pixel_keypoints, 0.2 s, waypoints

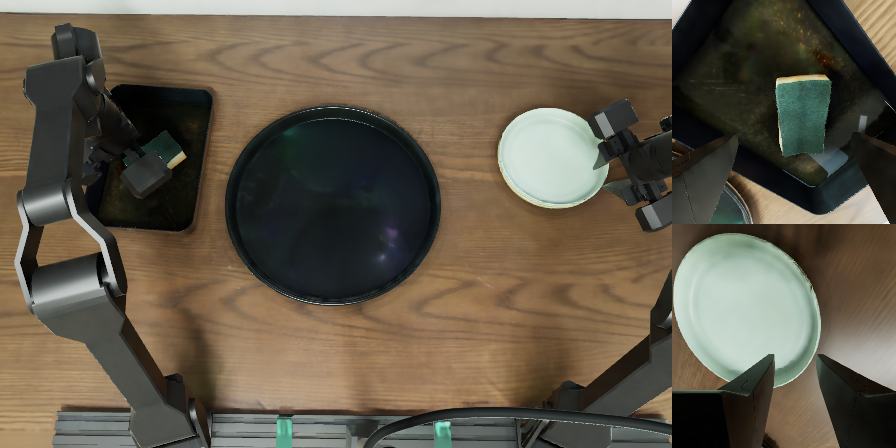R 413 -74 863, -16 12 98, 44 90 -4, 28. L -315 -112 879, -1 20 98, -63 -76 15, 76. Camera 900, 0 -33 -94

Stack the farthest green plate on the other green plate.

done
